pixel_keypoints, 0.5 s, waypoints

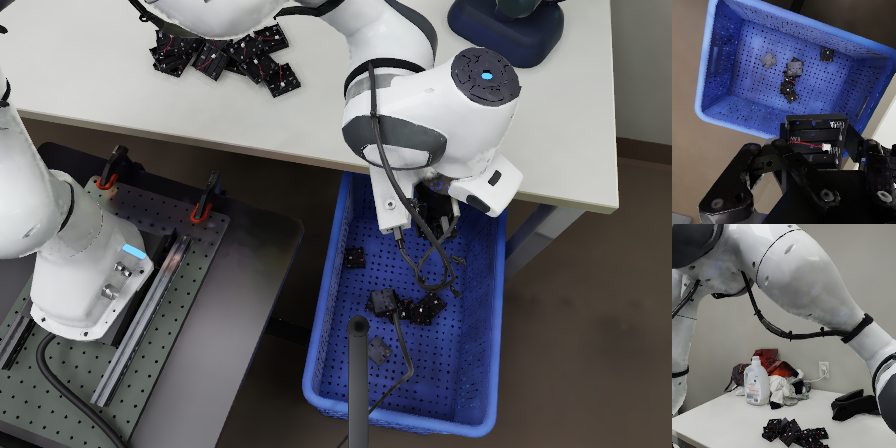R 145 -9 784, 0 39 92, -12 -91 39, 59. Camera 831, 0 -39 -92

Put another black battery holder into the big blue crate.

R604439498592507509587474489
